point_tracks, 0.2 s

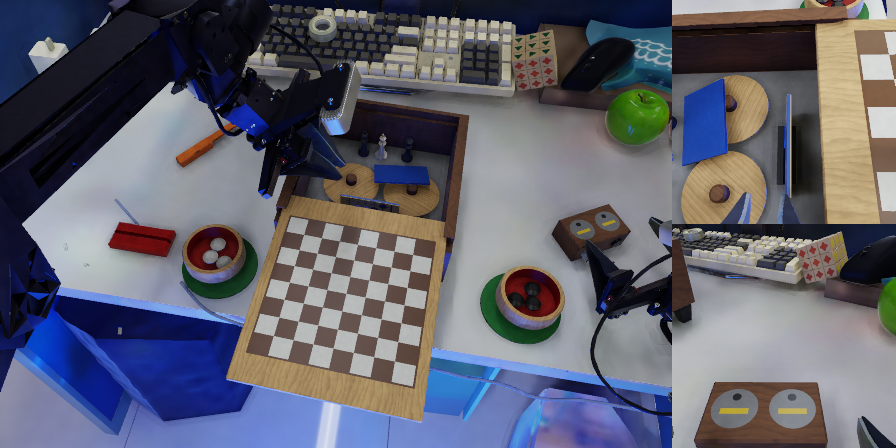R 340 16 662, -34 -66 67, 94 -29 19, 87. L -1 -65 635, 72 48 50, -20 84 -51, 13. Camera 605, 0 -58 -82
0: (704.7, 316.3, 0.582)
1: (586.3, 251.4, 0.652)
2: (662.3, 224.6, 0.673)
10: (250.2, 104.5, 0.575)
11: (332.0, 178.4, 0.627)
12: (338.0, 155.1, 0.644)

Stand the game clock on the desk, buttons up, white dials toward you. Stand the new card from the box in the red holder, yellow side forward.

0: (704.7, 316.3, 0.582)
1: (586.0, 251.5, 0.652)
2: (662.8, 224.4, 0.673)
10: (251.8, 109.1, 0.578)
11: (333.1, 183.9, 0.627)
12: (339.4, 160.7, 0.645)
